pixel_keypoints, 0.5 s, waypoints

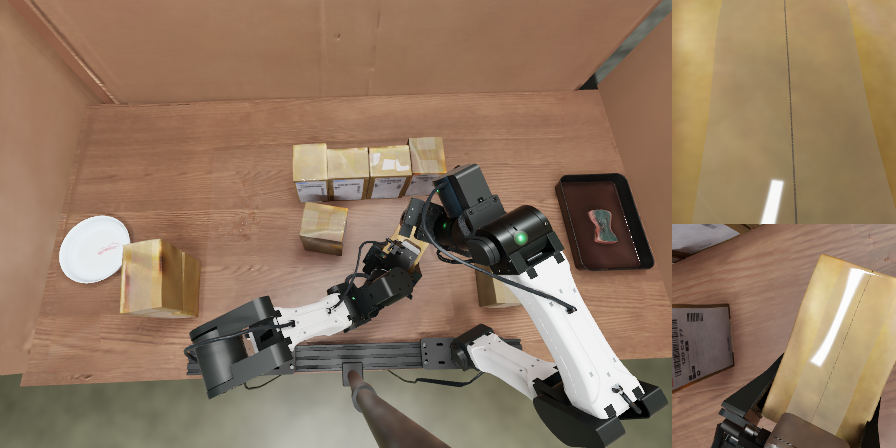R 173 4 666, -18 -5 98, 93 31 19, 93. L 154 73 830, 50 -48 72, 81 56 -19, 82. Camera 908, -1 -32 -95

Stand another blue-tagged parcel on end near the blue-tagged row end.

R621509501562488501616517501 L543591495581561495550529493
